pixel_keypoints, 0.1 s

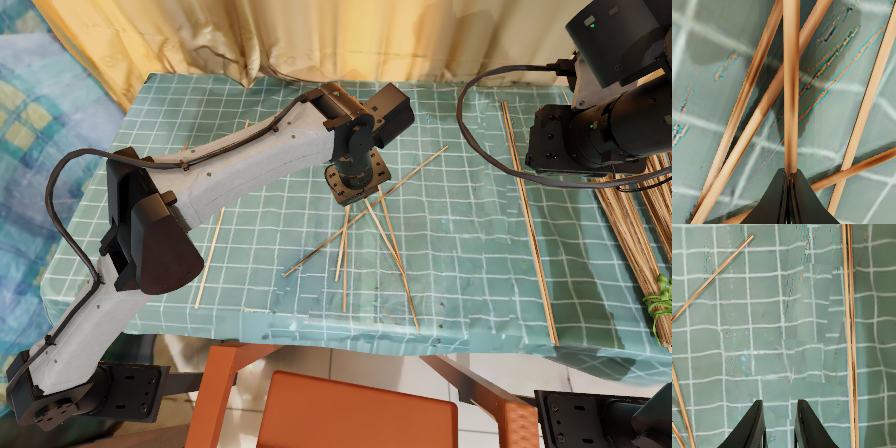R 263 -86 387, 8 -2 100, 99 7 -7, 17. L 51 -60 596, 19 27 94, 90 -44 -5, 3. Camera 542, -3 -43 -90

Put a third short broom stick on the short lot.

R784359501686399501720401500 L517402457532442465523447465
